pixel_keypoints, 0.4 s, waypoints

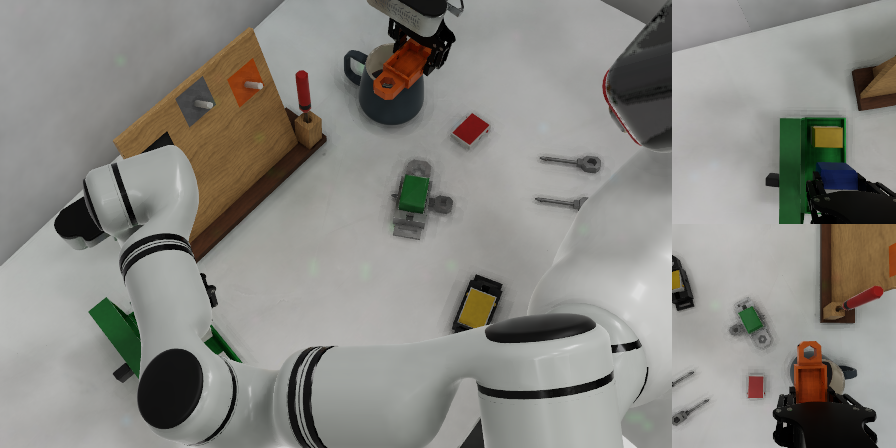R 104 -222 1228, -6 46 89, -77 -59 25, 43. L -175 118 1084, 1 51 86, 77 -55 32, 48. Camera 1079, 0 -50 -87

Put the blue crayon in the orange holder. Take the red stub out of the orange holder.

R630324463633423466601390465 L333581500369632498329673502
